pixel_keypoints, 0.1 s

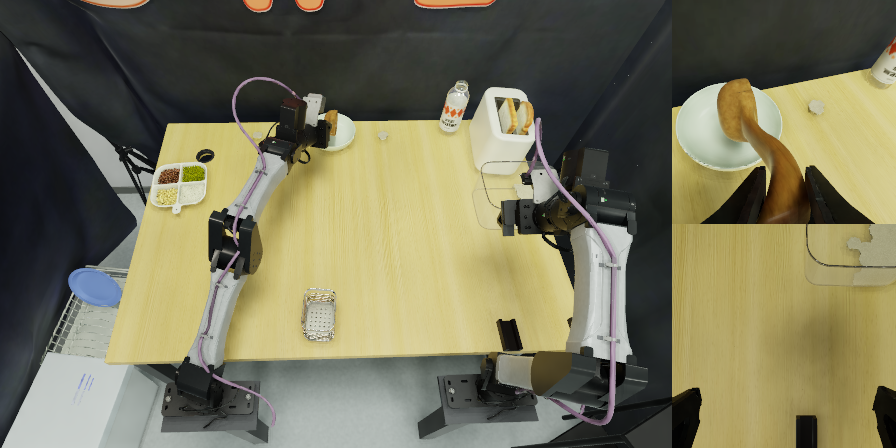R 385 -9 833, -3 5 100, 100 -3 3, 90. L -30 -268 1115, 46 -42 78, 89 23 -40, 19. Camera 1002, 1 -53 -85

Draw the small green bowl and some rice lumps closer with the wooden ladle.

L467369504492350505486348498
